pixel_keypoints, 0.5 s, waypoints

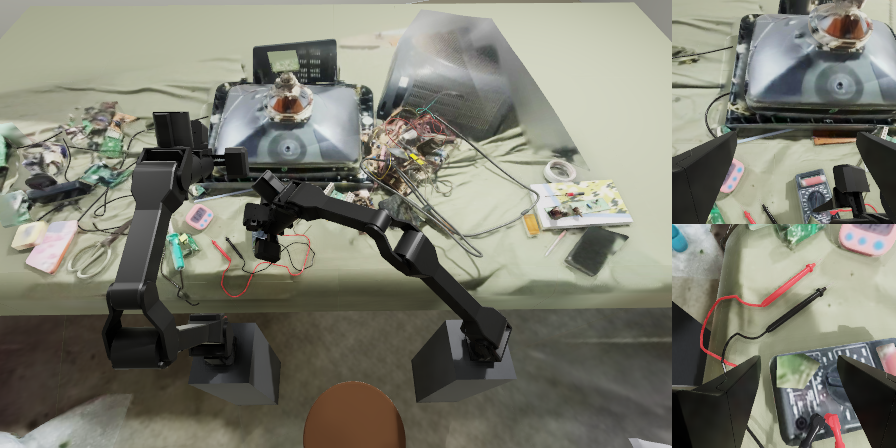R -210 37 937, -62 43 66, -2 -85 53, 54. L -273 -145 782, 2 -31 95, 100 -2 -2, 86. Camera 874, 0 -54 -84

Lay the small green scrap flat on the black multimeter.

R448488484423546475427494496 L357416500401403500358404500
